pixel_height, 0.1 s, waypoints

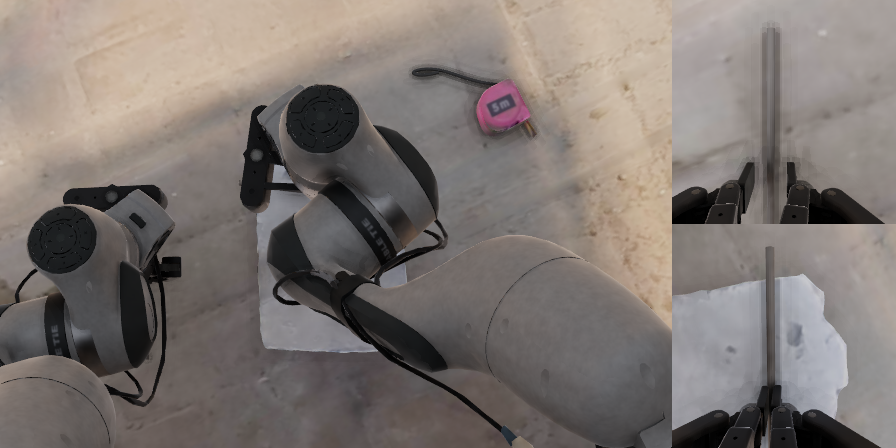R -10 1093 217, 0 100 0, 12 0 99, 7. L -268 1161 113, 0 100 0, 100 0 4, 31. Camera 1180, 0 99 16, 100 0 0

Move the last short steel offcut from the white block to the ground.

R329194094499500499493 L142276027499499500499
